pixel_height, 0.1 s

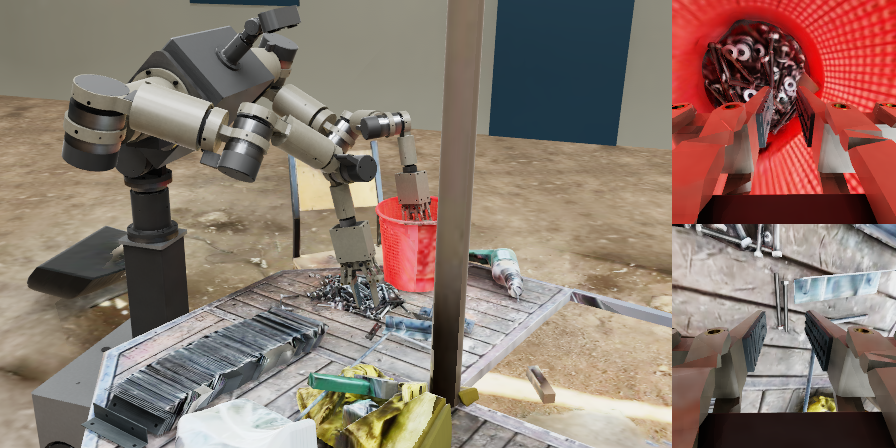R 71 770 1605, 24 97 -10, 89 -26 -38, 33. L 220 739 1898, 15 97 -20, 60 -25 -76, 20. Camera 852, 0 34 94, 100 0 0

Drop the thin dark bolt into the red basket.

R367300082500500500501 L421230146498501503501
